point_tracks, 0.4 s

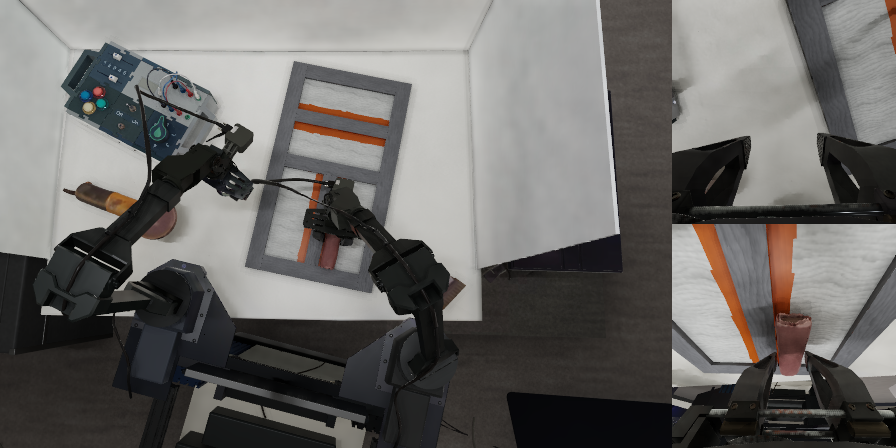R -9 43 1163, -8 46 88, 98 21 -2, 38. L -252 -89 1075, -1 17 99, 84 54 -8, 56. Camera 1202, 0 -16 -99
0: (336.3, 218.7, 1.058)
1: (321.0, 238.8, 1.164)
2: (343.7, 243.6, 1.163)
10: (215.0, 171.1, 0.957)
11: (241.1, 194.4, 1.072)
12: (214.4, 177.1, 1.078)

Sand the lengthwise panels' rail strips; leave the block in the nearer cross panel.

0: (318.9, 209.2, 1.042)
1: (312.7, 232.9, 1.147)
2: (320.6, 234.5, 1.146)
10: (215.0, 171.2, 0.957)
11: (241.3, 194.6, 1.072)
12: (214.3, 177.1, 1.078)
